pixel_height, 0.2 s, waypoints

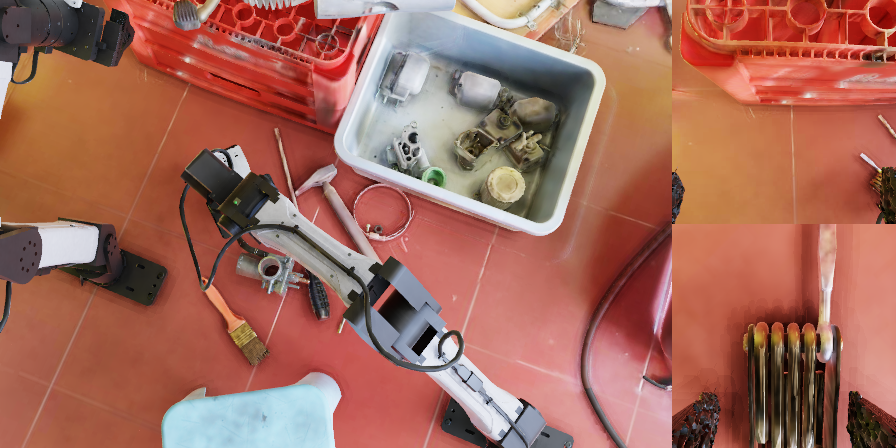R -150 1125 294, -12 95 28, 90 -1 43, 64. L -316 823 462, 20 87 46, 93 -2 -37, 94. Camera 1146, 0 97 23, 100 0 0

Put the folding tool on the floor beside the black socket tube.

R247205021500500500460 L096024323
